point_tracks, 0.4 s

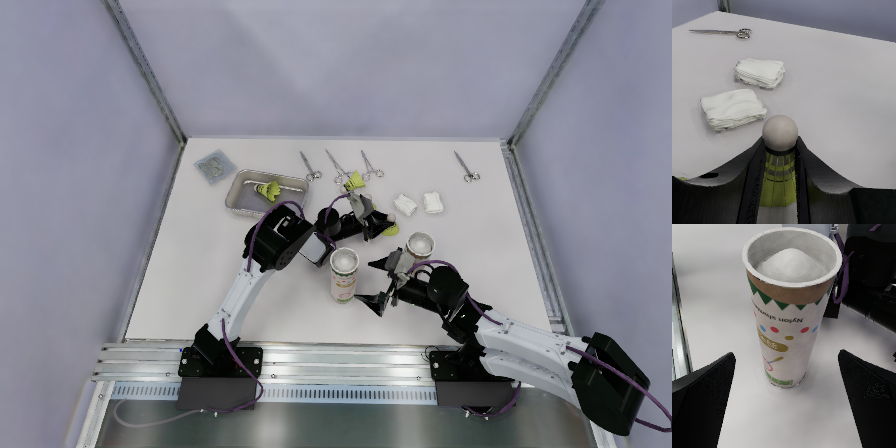R 71 133 869, -90 -29 32, 41 -80 44, 84. L 153 -13 1069, 94 -33 7, 31 79 -53, 20. Camera 963, -1 -52 -86
0: (414.9, 297.7, 0.831)
1: (357.4, 299.4, 0.846)
2: (373.7, 261.6, 0.892)
10: (349.8, 233.2, 1.060)
11: (391.1, 225.1, 1.058)
12: (385.8, 214.3, 1.079)

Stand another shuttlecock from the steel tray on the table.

0: (415.0, 297.7, 0.832)
1: (357.5, 299.4, 0.847)
2: (373.7, 261.6, 0.892)
10: (343.6, 233.9, 1.056)
11: (385.3, 226.2, 1.050)
12: (380.2, 214.9, 1.070)
